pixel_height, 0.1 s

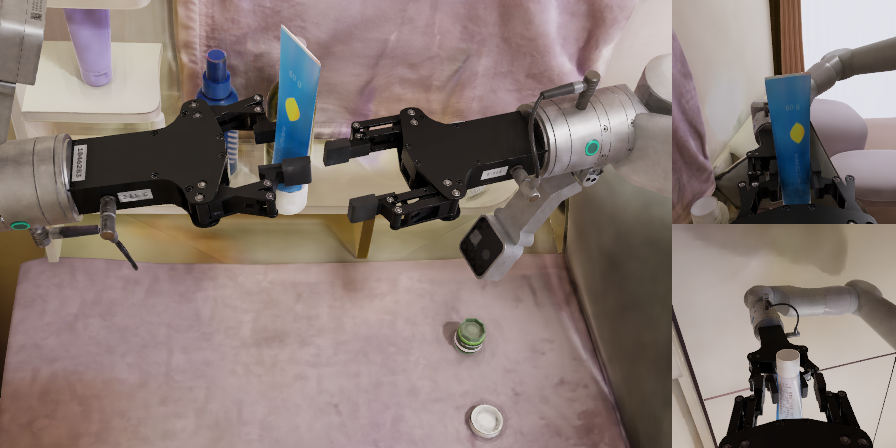R 59 478 428, -94 0 -33, 33 0 -94, 47. L 6 436 410, 98 -12 14, 14 0 -99, 29. Camera 809, 7 78 63, 100 -9 0

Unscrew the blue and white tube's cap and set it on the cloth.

R354180330500500500499 L285151372500500500471
